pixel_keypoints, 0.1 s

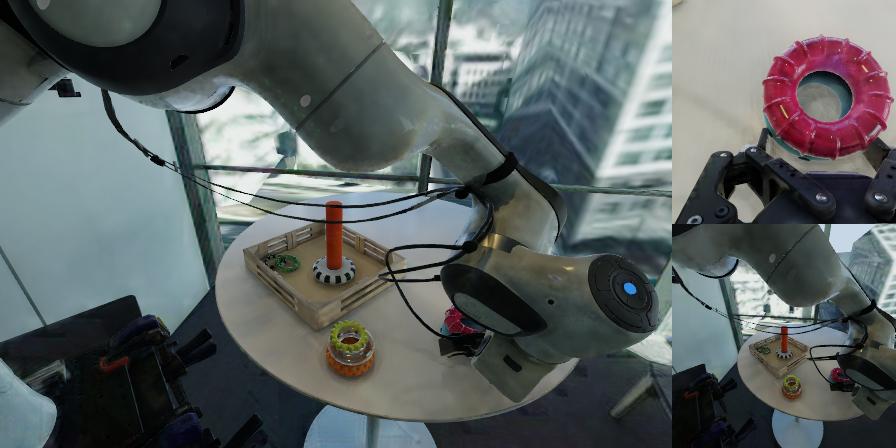R 246 229 575, -2 49 87, 100 0 2, 86. Camera 489, 0 -88 -47

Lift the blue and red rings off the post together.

R670677520617692520661692516
